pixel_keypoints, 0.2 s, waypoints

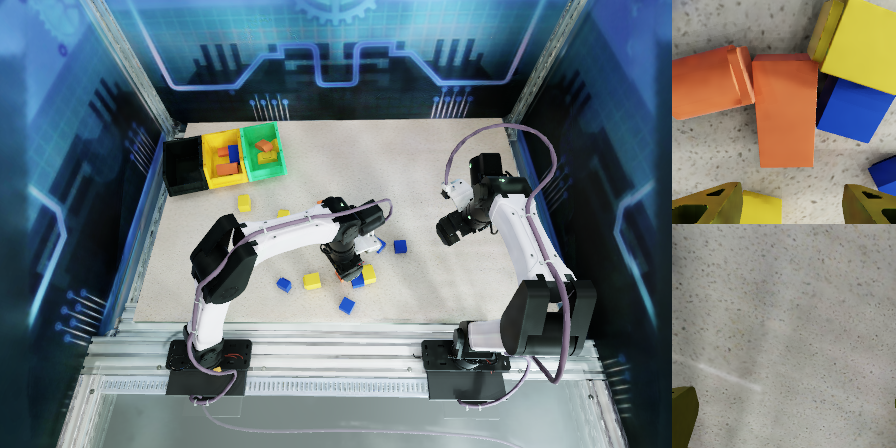R 310 6 897, 4 26 96, 88 -47 9, 88. L 18 108 941, 4 50 86, 52 72 -45, 42. Camera 943, -3 -49 -87

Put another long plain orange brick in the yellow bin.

R643482500607520500646487501 L505533501510577503499552499
